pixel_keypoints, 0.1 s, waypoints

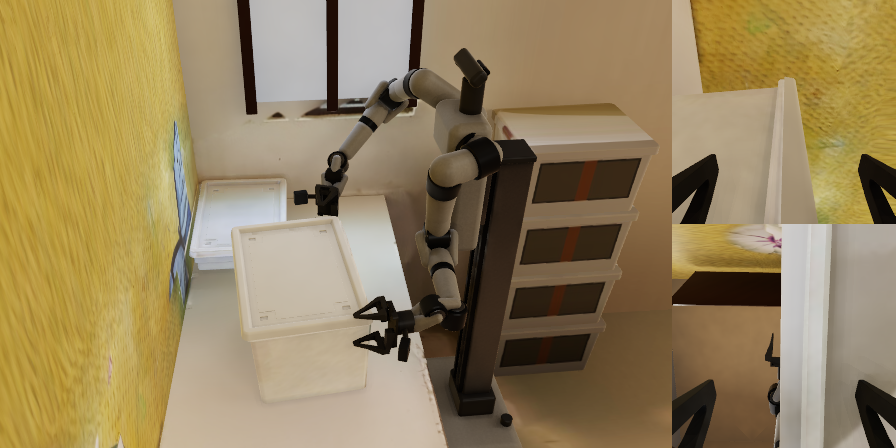R -42 -22 1972, -20 55 -81, -1 82 57, 89. L 53 253 1593, -98 12 -16, -1 -82 -57, 89. Camera 1381, 0 -83 -56

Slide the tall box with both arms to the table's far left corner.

R499458498487463499487512501 L571653492522629500521681502
